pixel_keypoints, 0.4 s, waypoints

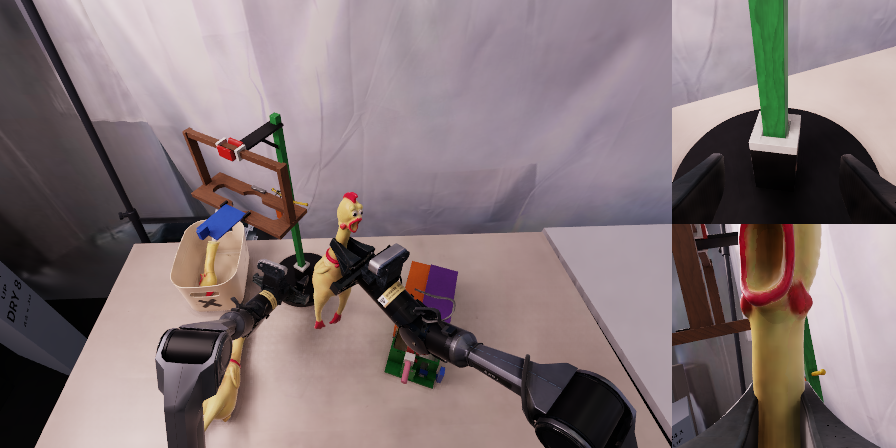R 10 37 696, -65 -68 34, 70 -37 60, 18. L -119 145 987, 41 -34 84, 90 31 -31, 69. Camera 894, -2 -70 -71

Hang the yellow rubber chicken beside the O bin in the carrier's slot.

R547595500501531508509525492 L434598550475580533449558542
